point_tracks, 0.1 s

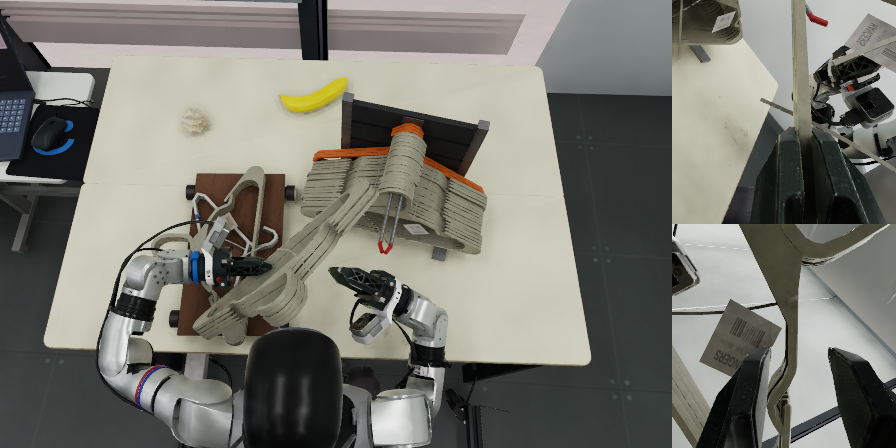R 6 76 805, -82 -43 -38, 45 -6 -89, 33. L -123 74 894, 99 -1 11, 11 25 -96, 6. Camera 1102, 0 -38 -93
0: (397.2, 299.8, 0.851)
1: (332.3, 271.2, 0.829)
2: (347.4, 272.1, 0.781)
10: (198.2, 266.8, 0.881)
11: (267.1, 268.1, 0.882)
12: (267.4, 263.3, 0.907)

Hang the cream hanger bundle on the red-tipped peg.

0: (394.3, 298.0, 0.849)
1: (329.1, 269.3, 0.827)
2: (344.2, 270.1, 0.779)
10: (198.1, 266.9, 0.880)
11: (267.0, 267.5, 0.884)
12: (267.3, 263.8, 0.904)
